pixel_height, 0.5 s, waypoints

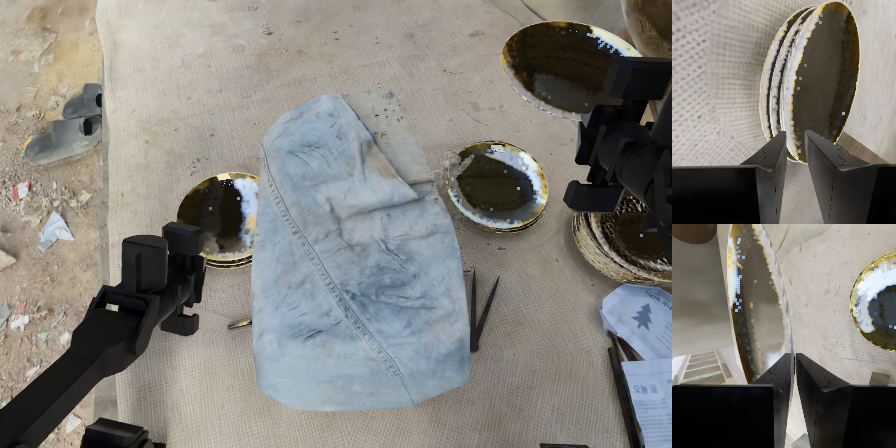R 337 442 410, 3 46 88, -2 89 -46, 2. L -225 725 325, 19 68 71, 14 -73 67, 13. Camera 823, 1 87 49, 100 -1 0

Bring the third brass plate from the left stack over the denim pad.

R534151236499500498498 L202266095500500500501
